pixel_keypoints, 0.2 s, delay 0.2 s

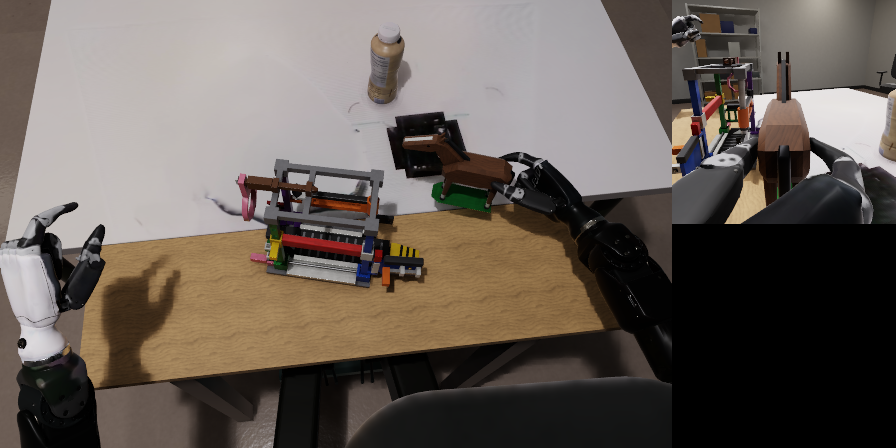R 262 -84 836, -98 -20 8, 22 -87 44, 38, tips -1 88 172, -2 144 179, -14 100 120, -32 100 120, -50 102 118. L -302 -6 617, 54 -76 37, -53 -64 -56, 32, tips -1 97 165, -5 146 174, 7 102 116, 26 106 115, 44 111 111. Camera 872, 0 -45 -90

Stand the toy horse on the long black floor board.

R742489482666479492666462472i500499500r500500500 L176613500232468497271515502t500500500i500500500
